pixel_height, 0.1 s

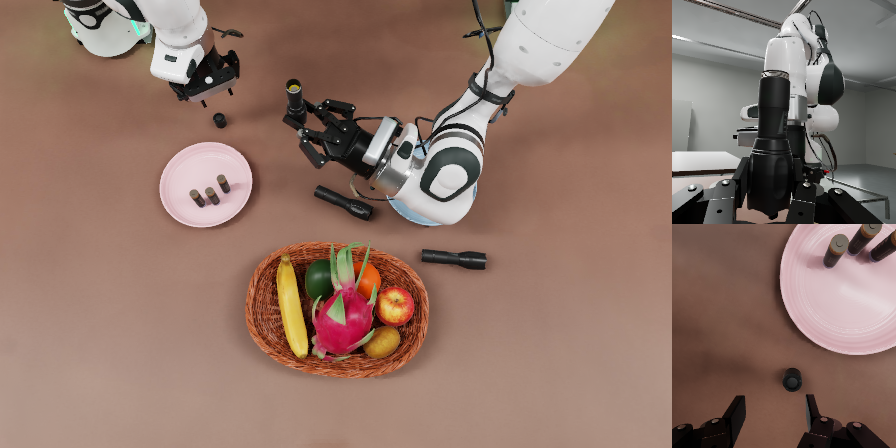R -265 926 606, 3 100 2, -89 3 -46, 55. L -86 807 493, -84 -32 43, 45 -1 89, 38. Camera 1050, -2 94 33, 100 2 0

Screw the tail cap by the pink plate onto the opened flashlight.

R213099106498470503501 L296112243500500500462
